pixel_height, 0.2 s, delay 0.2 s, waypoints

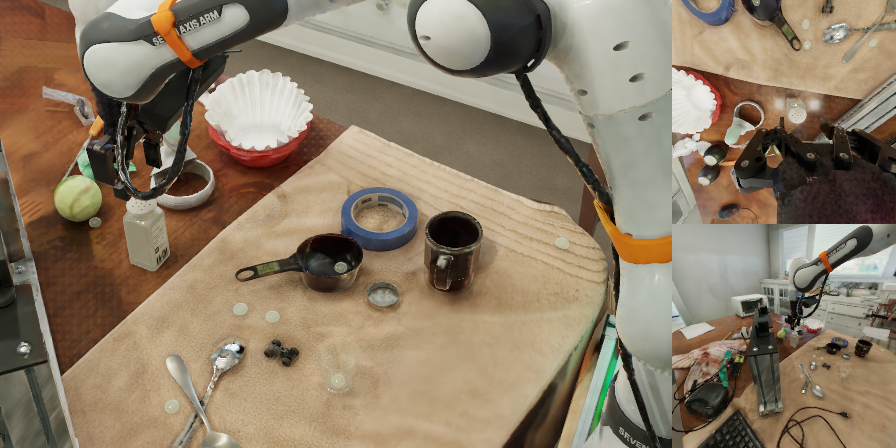R -253 940 1085, 1 100 0, -45 0 -89, 68. Camera 1084, 0 68 73, 100 0 0

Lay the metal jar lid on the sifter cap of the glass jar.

R195190125501485500499
